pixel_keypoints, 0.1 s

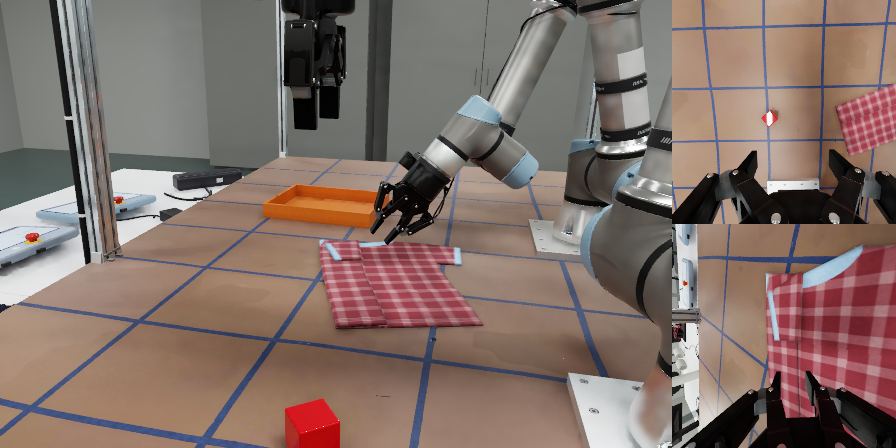R 92 21 1120, -61 77 20, 79 56 25, 33. L -19 -104 593, -1 95 30, 24 -29 93, 88. Camera 441, 1 -95 -31

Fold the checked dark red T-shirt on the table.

R608426495574502504600513501 L483179500
